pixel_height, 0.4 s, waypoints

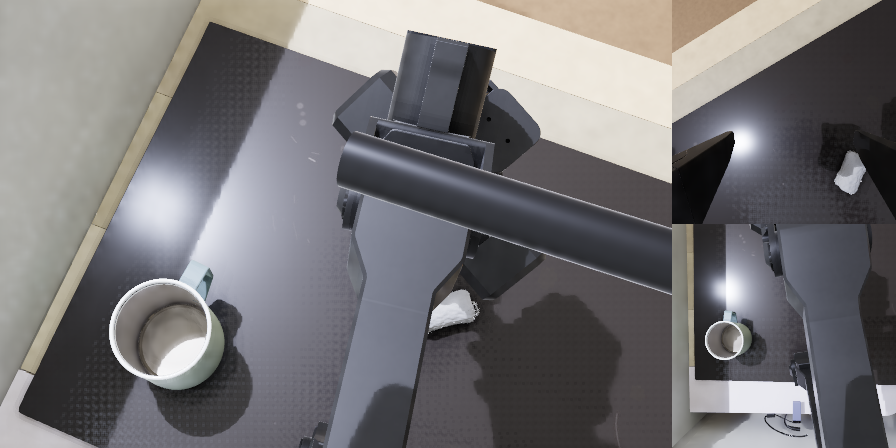R 96 667 237, 27 88 39, 65 14 -75, 86. Camera 825, 0 96 28, 100 0 0

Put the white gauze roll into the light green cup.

R426312063477553505500
